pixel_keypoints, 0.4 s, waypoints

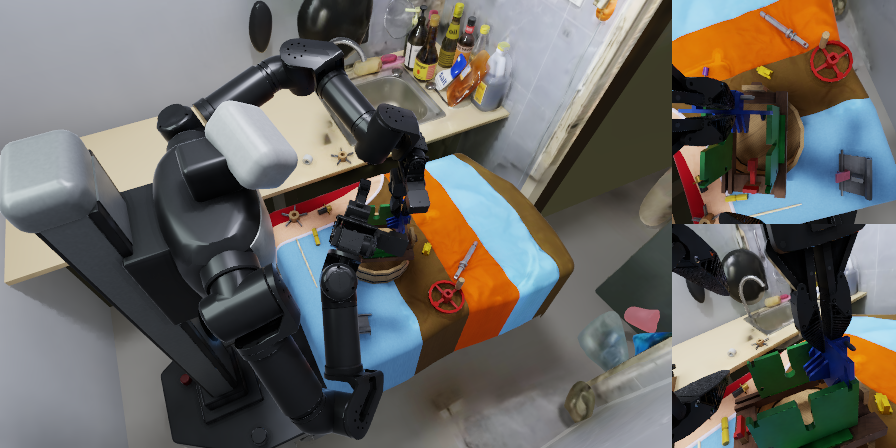R 60 -70 1126, 11 -43 90, -29 85 44, 92. L 178 -26 1150, 1 58 81, -100 6 -4, 5. Camera 1146, 0 -57 -82

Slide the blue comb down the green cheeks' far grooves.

R519489500 L569448508560490508566490508
